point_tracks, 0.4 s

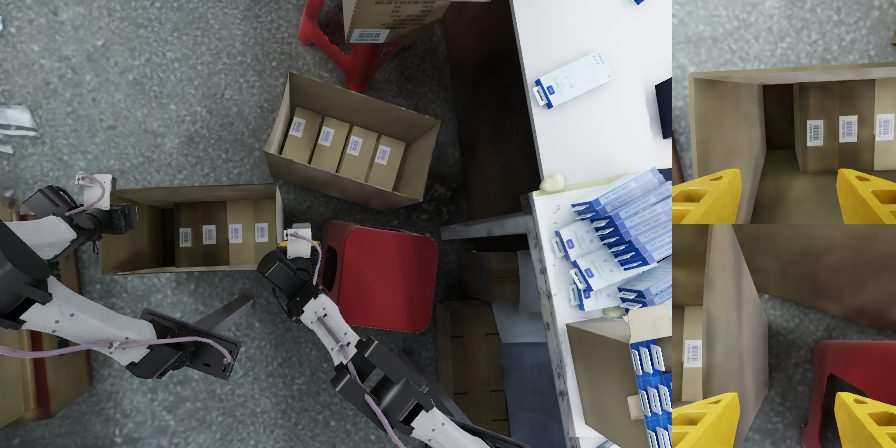R -93 53 1021, -8 -51 86, 100 -3 8, 48. L -525 -30 985, -6 -26 96, 100 -1 6, 48. Camera 848, 4 -6 -100
0: (299.0, 274.9, 0.918)
1: (284.9, 245.7, 1.018)
2: (312.5, 244.7, 1.023)
10: (91.5, 224.6, 0.869)
11: (132.0, 211.2, 0.986)
12: (102.8, 211.5, 0.983)

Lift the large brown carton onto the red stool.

0: (286.3, 279.4, 0.917)
1: (273.4, 248.5, 1.015)
2: (300.9, 247.6, 1.020)
10: (73.9, 228.1, 0.862)
11: (115.3, 213.5, 0.979)
12: (85.6, 213.9, 0.974)
